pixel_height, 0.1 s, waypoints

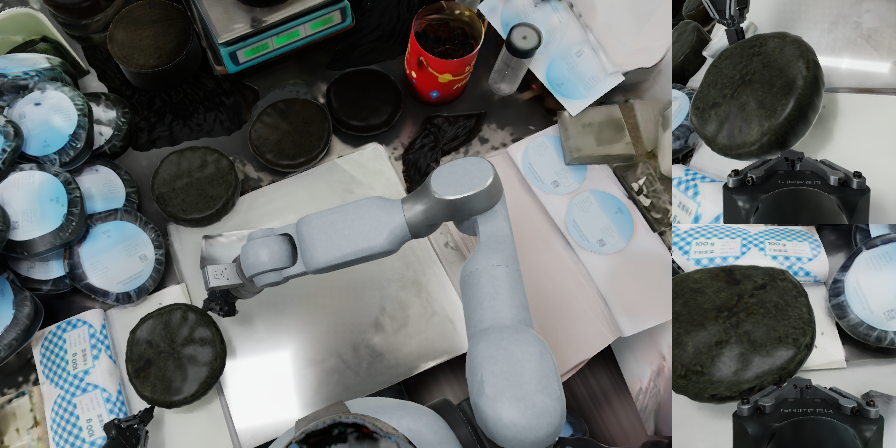R -276 1206 225, -55 82 -13, -26 -2 97, 0. L -363 1207 32, 20 77 60, 56 41 -72, 0. Camera 1277, 0 95 32, 100 0 0

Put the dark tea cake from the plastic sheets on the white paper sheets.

R200313064499502501500 L149408063500500500500
